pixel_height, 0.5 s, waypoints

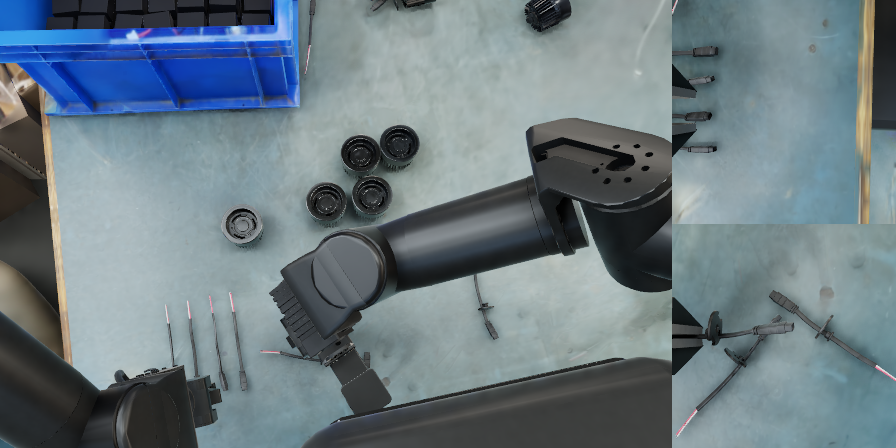R -22 907 75, 0 100 1, -83 1 -55, 3. L -189 891 -17, -2 99 10, -98 0 -22, 19. Camera 955, 0 97 24, 100 0 0

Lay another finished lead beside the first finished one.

R429293052511538505497 L196396064500500500501
